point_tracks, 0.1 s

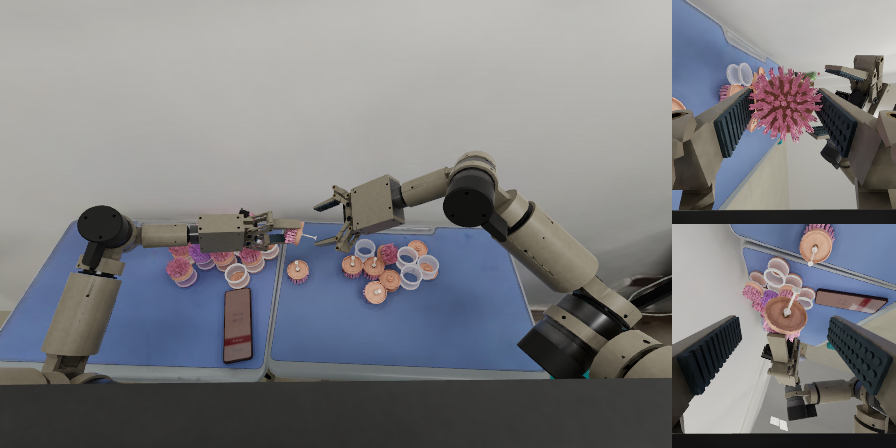R -36 5 649, -76 26 59, 5 94 -35, 68. L -92 16 678, 94 -2 35, 28 -53 -80, 50. Base. Head 0 53. Camera 721, 0 -60 -80
0: (366.9, 209.3, 0.578)
1: (317.8, 206.3, 0.664)
2: (319.1, 247.3, 0.633)
10: (233.1, 233.5, 0.636)
11: (295.5, 222.9, 0.650)
12: (289.8, 239.7, 0.705)
base: (0.000, 0.000, 0.000)
head: (0.000, 0.919)

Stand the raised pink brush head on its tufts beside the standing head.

0: (368.4, 208.6, 0.576)
1: (319.5, 205.3, 0.664)
2: (319.3, 246.2, 0.630)
10: (235.3, 233.0, 0.638)
11: (296.6, 223.1, 0.654)
12: (292.9, 236.6, 0.698)
head: (0.000, 0.916)
